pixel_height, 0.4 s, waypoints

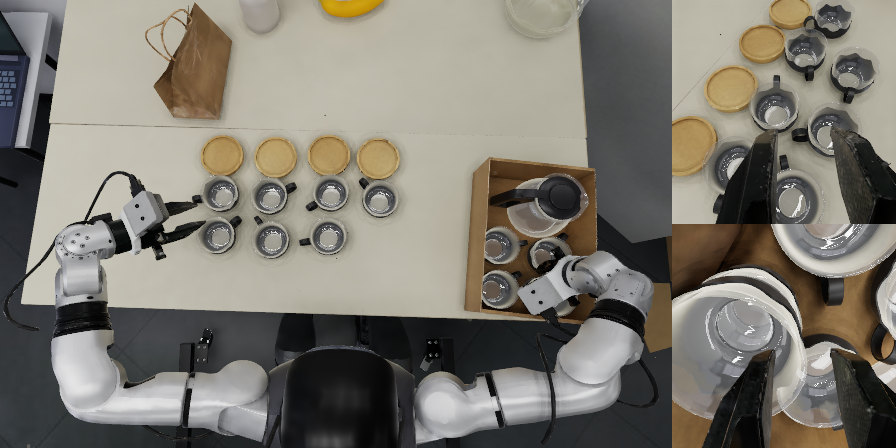R 379 806 42, -1 100 0, -52 0 85, 26. L -243 684 139, 74 56 38, 47 -1 -88, 26. Camera 896, -1 98 18, 100 1 0

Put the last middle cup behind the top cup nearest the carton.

R545279086500500499486 L195215212500500500501
